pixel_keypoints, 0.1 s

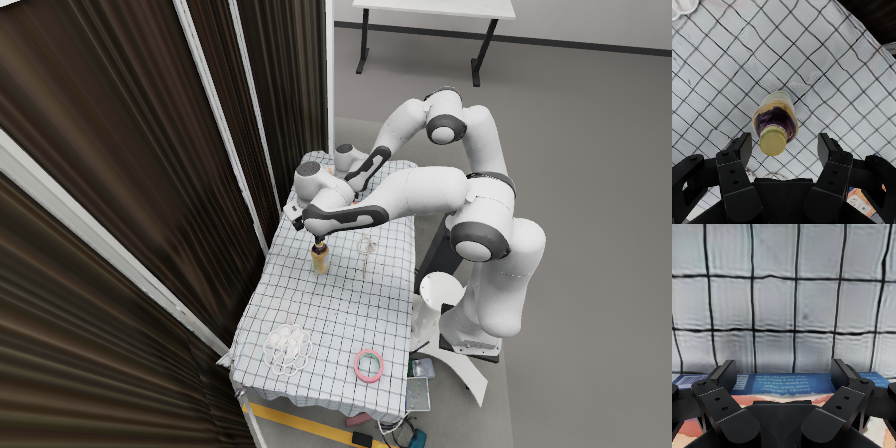R 37 -117 1505, 1 60 80, 98 14 -12, 85. L -82 38 1103, -2 59 81, -52 -69 50, 60. Camera 1164, 0 -59 -80

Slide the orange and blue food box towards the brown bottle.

R508450477498470483518480475 L482498456479519457490539461
